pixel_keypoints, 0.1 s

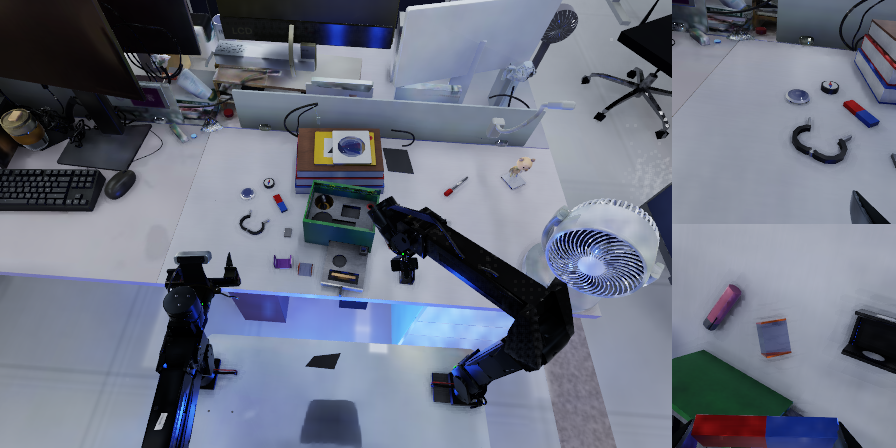R 159 44 908, 15 7 99, 10 99 -8, 64. L -305 83 895, -2 -71 71, 100 -3 0, 88. Camera 932, 2 -52 -85

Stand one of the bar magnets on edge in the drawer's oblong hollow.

R555531491554503488562546495 L363614500
